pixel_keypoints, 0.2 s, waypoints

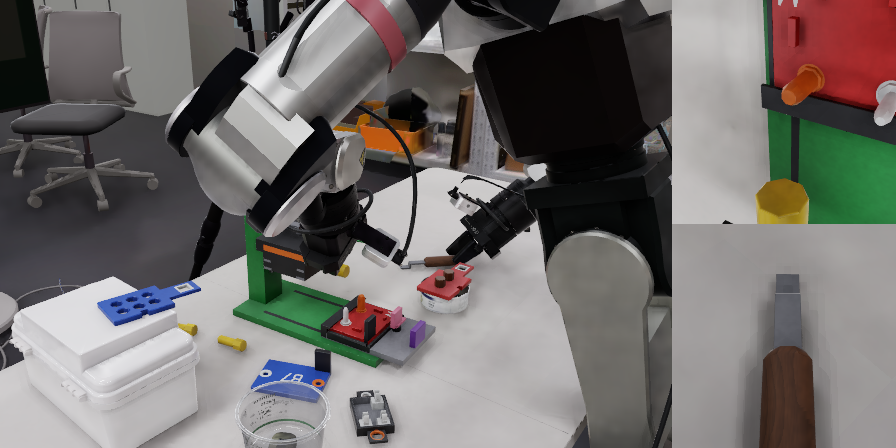R 241 64 1311, -76 63 15, -14 -39 91, 30. L 2 50 1027, 12 58 80, -47 75 -47, 32. Camera 590, 0 -92 -39

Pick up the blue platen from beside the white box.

R673486499628550501621536497 L491479500492569499510528501
